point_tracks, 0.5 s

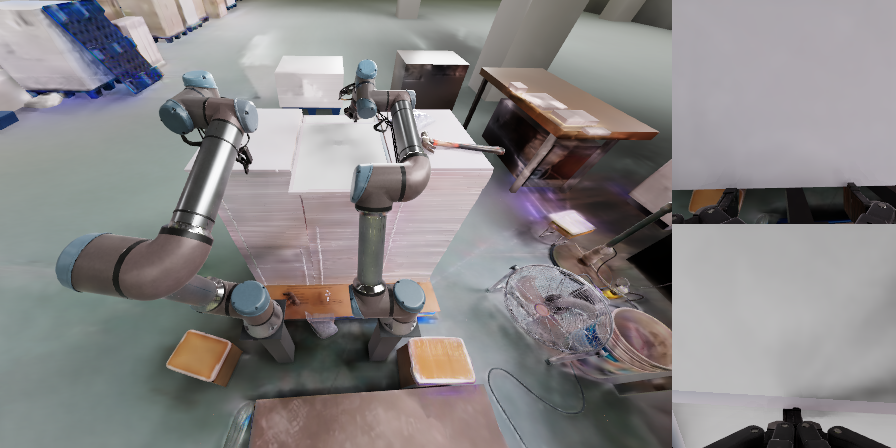R 96 -520 1164, -6 17 98, -99 7 -8, 0. L -373 -187 857, -1 65 76, 100 0 2, 88. Camera 567, 1 -66 -75
0: (359.0, 104.1, 1.046)
1: (357.1, 120.3, 1.165)
2: (353.1, 120.4, 1.163)
10: (223.5, 143.4, 0.766)
11: (249.7, 173.3, 0.858)
12: (220.3, 173.2, 0.855)

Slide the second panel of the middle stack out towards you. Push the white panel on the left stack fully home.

0: (359.0, 104.4, 1.043)
1: (357.2, 120.7, 1.162)
2: (353.2, 120.9, 1.161)
10: (224.0, 142.7, 0.769)
11: (250.0, 172.5, 0.861)
12: (220.7, 172.5, 0.859)
